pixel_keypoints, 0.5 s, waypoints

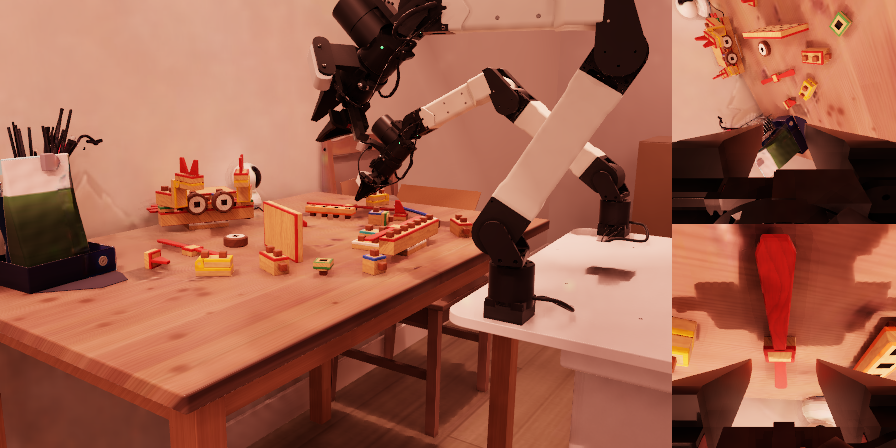R 72 -75 1729, -57 71 41, -41 20 -89, 53. L -23 -152 1012, -55 52 65, 19 84 -51, 41. Camera 334, 0 -98 -21

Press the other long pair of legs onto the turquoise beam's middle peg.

R554403501531450503520456499 L530277500489375501482335499
